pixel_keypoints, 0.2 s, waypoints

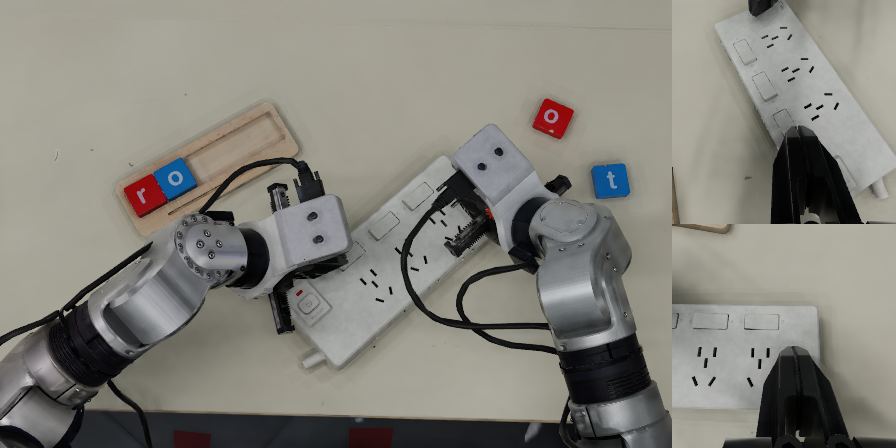R 120 -26 940, -46 -25 86, 73 -66 20, 0. L 1 32 916, 70 5 72, 22 93 -28, 0. Camera 943, 0 -27 -96

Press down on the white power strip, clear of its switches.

R713518512626480511641459511 L400547500503568500498537500
